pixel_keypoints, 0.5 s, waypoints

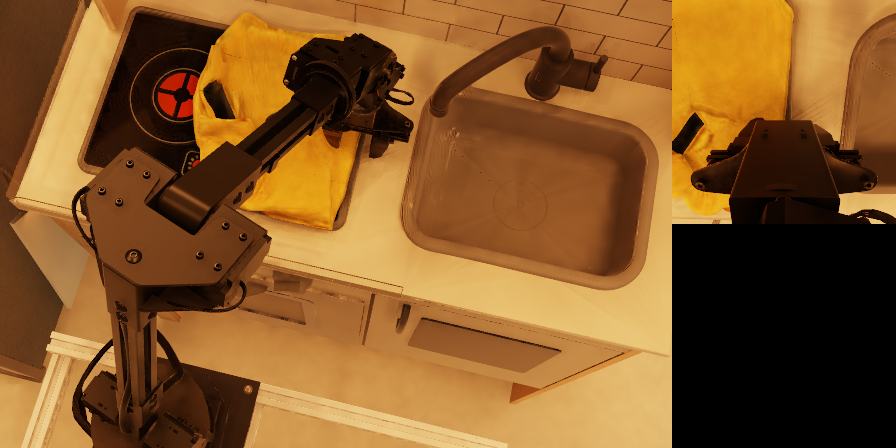R 21 -85 827, -2 29 96, 97 22 -5, 33. Camera 796, 0 -29 -96

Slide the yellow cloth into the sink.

R523295505491364505547384504
